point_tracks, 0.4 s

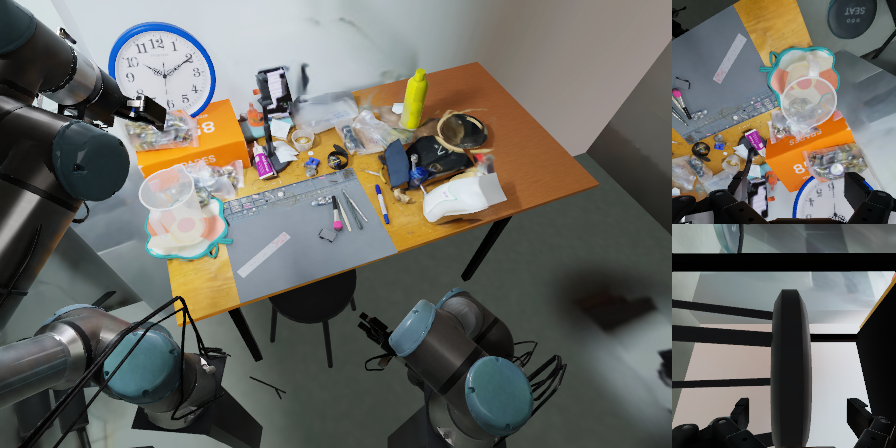R 86 342 1420, -78 -52 34, 1 -56 -83, 88. L -360 -182 715, 3 10 100, -100 -9 3, 88. Camera 927, 2 -56 -83
0: (387.3, 339.4, 1.379)
1: (358.9, 324.0, 1.464)
2: (360.8, 313.2, 1.375)
10: (95.8, 96.1, 0.595)
11: (108.7, 121.5, 0.717)
12: (166.7, 126.1, 0.713)

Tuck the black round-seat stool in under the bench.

done
